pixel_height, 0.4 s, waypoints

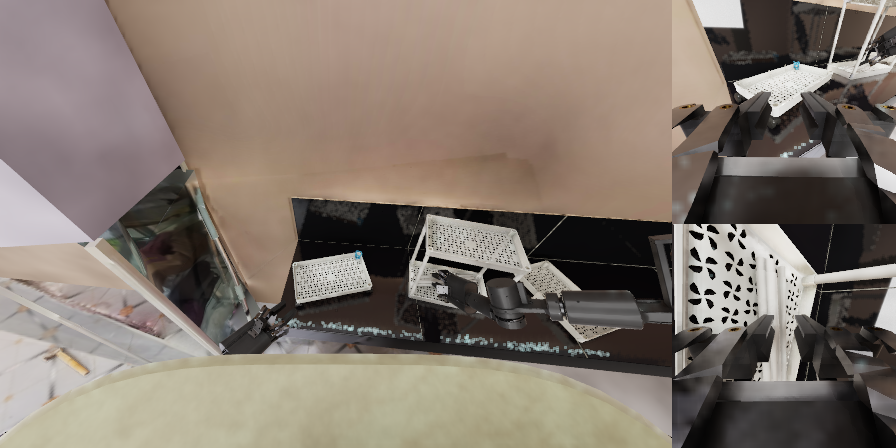R 388 769 470, -8 68 73, -2 -73 68, 23. L -154 714 328, 57 29 77, 81 -1 -59, 33. Base. Camera 820, 0 71 71, 100 0 0

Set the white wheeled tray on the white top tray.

R432287083508527518506 L287309106500500500503 B500500500
